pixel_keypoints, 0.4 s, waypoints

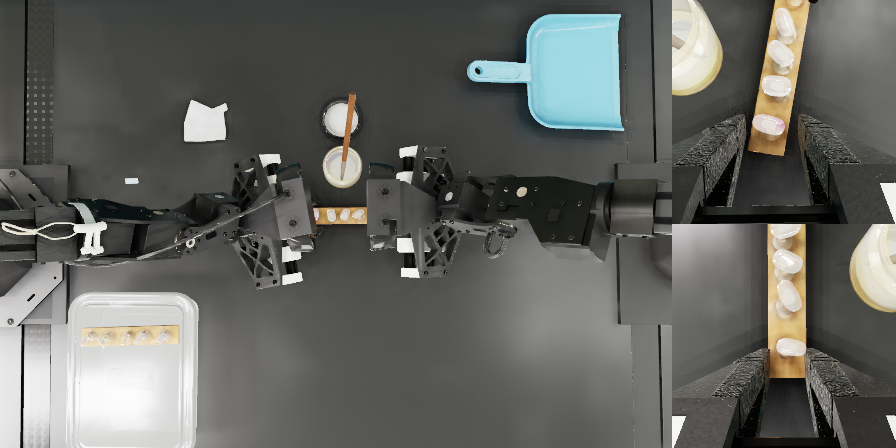R 64 -11 764, -53 3 85, -1 -100 3, 20. L -30 -9 755, 65 -9 75, 18 98 -5, 27. Camera 778, -1 -3 -100

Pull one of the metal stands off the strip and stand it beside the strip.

R613480500549498500549476500 L404501500478502501475476499
